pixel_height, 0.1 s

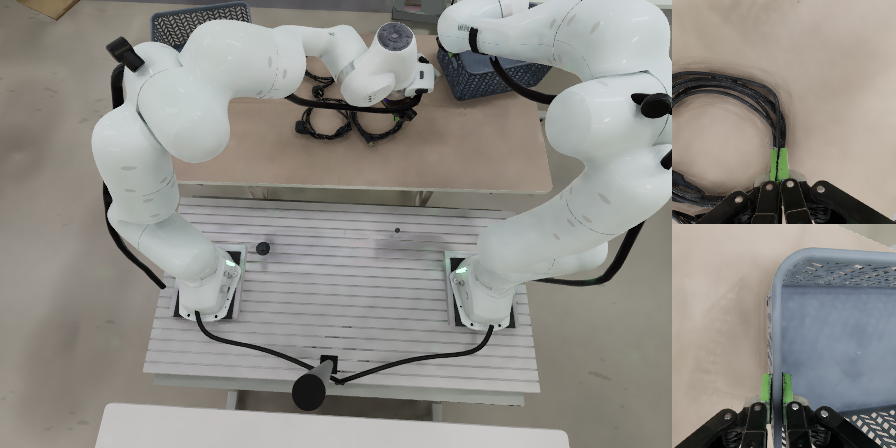R 346 794 832, 10 97 24, 96 -16 24, 7. L 177 855 649, 18 96 19, 70 0 -71, 0. Camera 933, 0 94 35, 100 0 0

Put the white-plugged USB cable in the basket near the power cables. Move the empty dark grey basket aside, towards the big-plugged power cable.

R454052138500500500493 L397117078500500500540
